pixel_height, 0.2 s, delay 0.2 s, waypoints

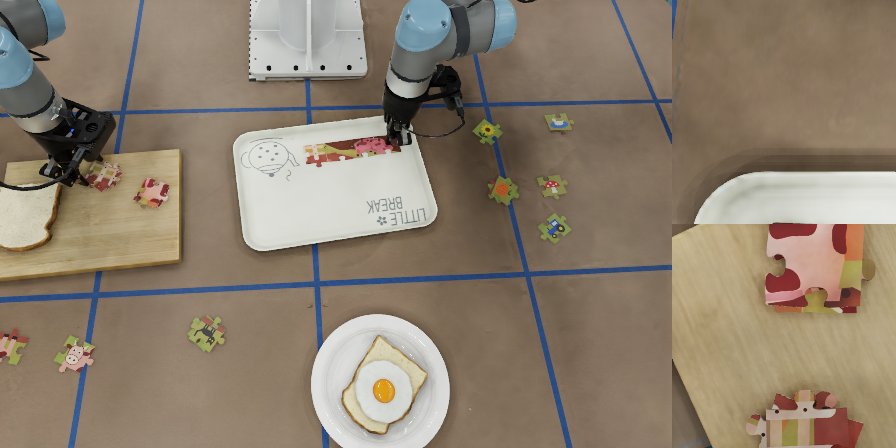R -431 792 461, 0 100 0, -28 0 -96, 54. L 159 811 563, 0 100 0, 19 0 -98, 0. Camera 828, 5 91 41, 100 -5 0

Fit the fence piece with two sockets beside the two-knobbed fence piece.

R090170033500502500501 L391140017500501500499
